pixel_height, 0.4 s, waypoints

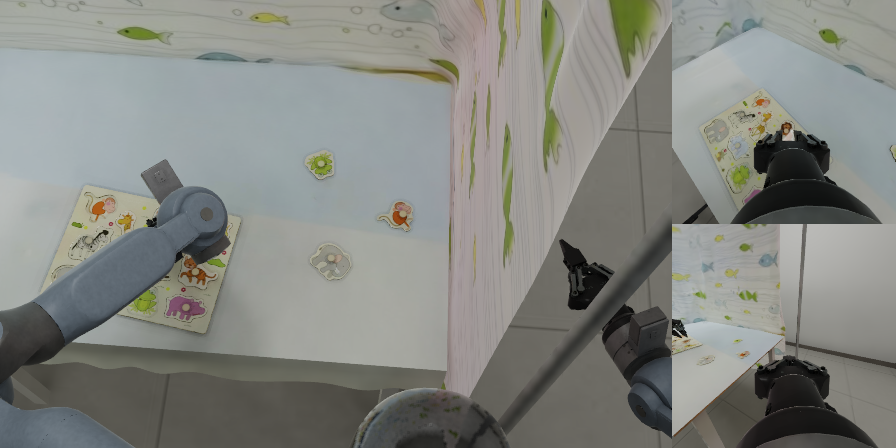R 361 1308 555, -33 31 89, 94 1 34, 0. L -287 1385 636, -29 87 40, 82 0 58, 27. Camera 1425, 0 91 41, 100 0 0

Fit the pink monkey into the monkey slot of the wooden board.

R563244118500500500500 L264217052501534500501
